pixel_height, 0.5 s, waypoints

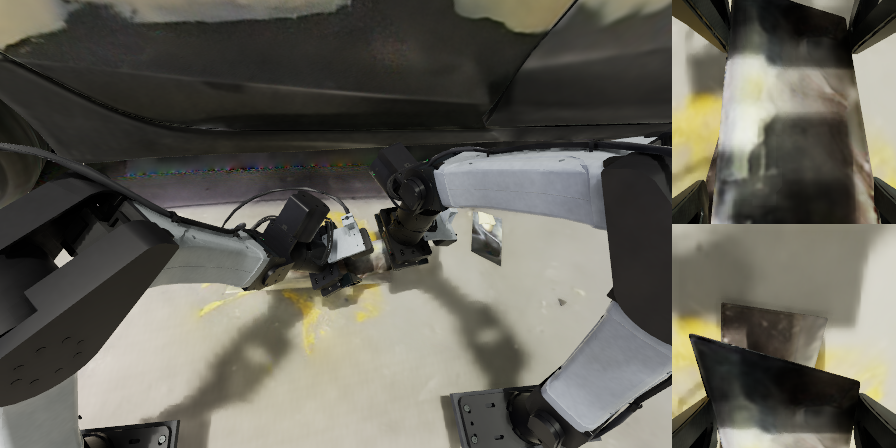R 142 569 251, -4 100 1, 24 2 -97, 67. L 57 583 231, 70 69 18, 27 -2 -96, 78. Camera 670, 4 88 48, 100 -5 0

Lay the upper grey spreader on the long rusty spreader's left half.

R393251100500500500495 L352262088501500499486
